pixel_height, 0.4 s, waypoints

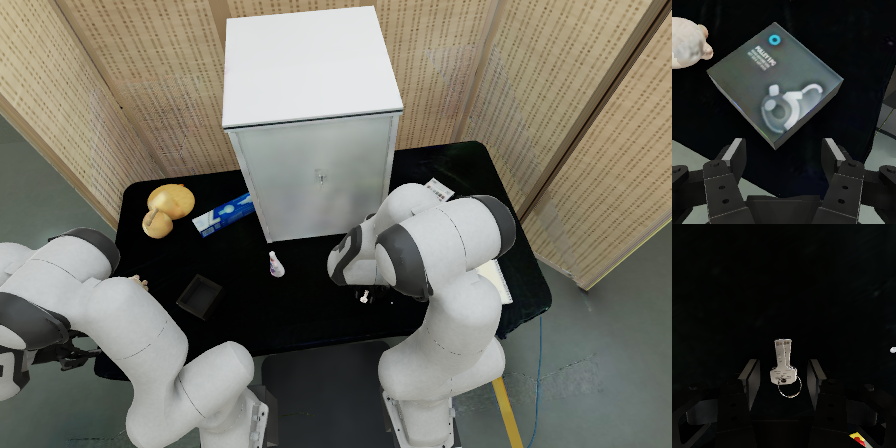R 62 1170 456, -9 97 -24, 93 -1 -38, 37. L -716 1112 299, 46 83 32, 57 0 -82, 56. Camera 1191, -2 85 52, 100 2 0

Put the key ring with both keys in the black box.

R365295023500500500463 L091343079500500500499
